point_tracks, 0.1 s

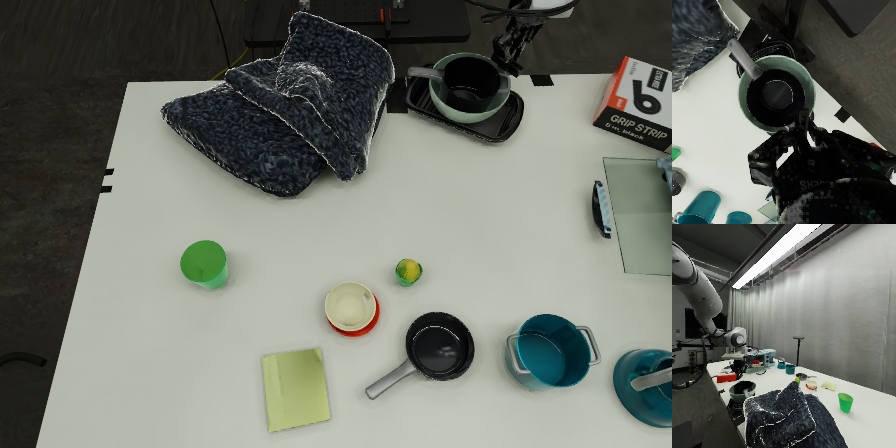R 340 -322 923, 1 45 89, 76 -58 29, 19. Camera 821, -1 -45 -89
0: (530.4, 9.0, 0.816)
1: (501.8, 66.0, 0.918)
2: (514.7, 56.5, 0.929)

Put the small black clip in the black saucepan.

0: (521.9, 7.8, 0.816)
1: (497.7, 62.6, 0.921)
2: (504.5, 57.6, 0.926)
